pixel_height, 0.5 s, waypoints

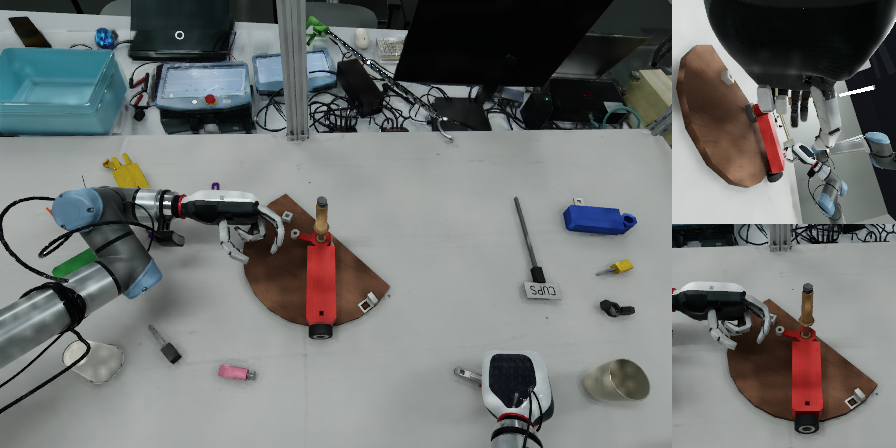R 394 816 99, 11 99 -4, 33 1 94, 49, tips -29 104 195, -30 167 195, -52 159 185, -19 106 114, -62 116 85. L -120 687 341, 51 -37 -78, -85 -7 -52, 61, tips -66 -93 182, -64 -171 185, -84 -159 173, -37 -102 119, -79 -117 77. Camera 844, 4 86 50, 100 -5 0

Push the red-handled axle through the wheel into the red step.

R505386028501500499451t500511494i499487494m500500500r500500500 L260248157500500500499t500501500i500500500r500500500
